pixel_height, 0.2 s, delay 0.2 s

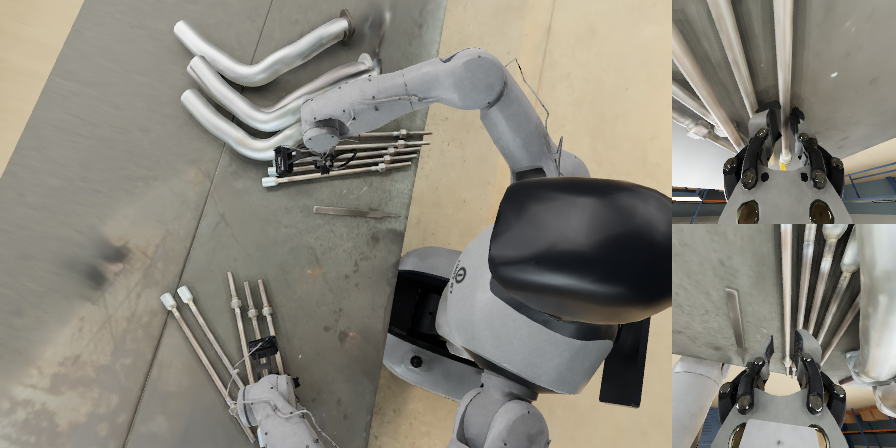R -27 993 414, 0 100 0, -13 0 99, 28. L -128 1069 -155, 1 100 0, 96 -1 27, 12. Camera 1086, 1 97 24, 100 -1 0

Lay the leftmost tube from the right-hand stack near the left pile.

R325172051500500500499 L284382018500500501519
